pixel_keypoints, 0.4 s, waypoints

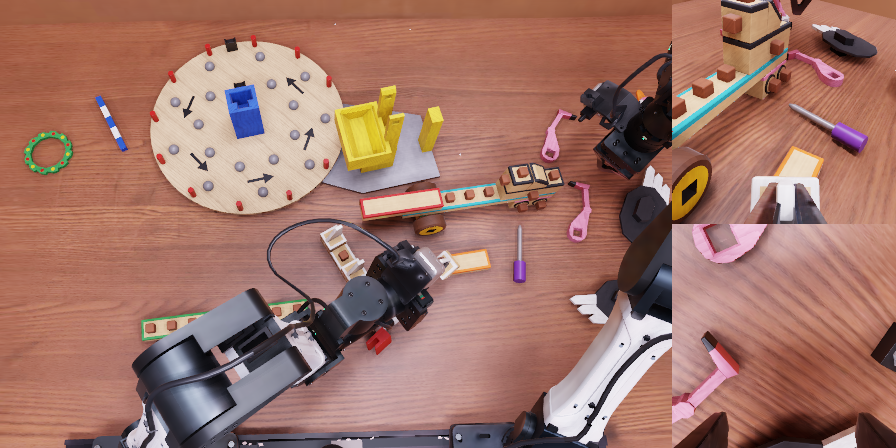R 442 -112 898, 4 19 98, 71 -69 10, 53. L 148 62 833, 81 -41 43, 56 75 -34, 5. Camera 895, 1 -33 -95

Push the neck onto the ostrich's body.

R858366537785386532827366534 L537621500605571501596555499
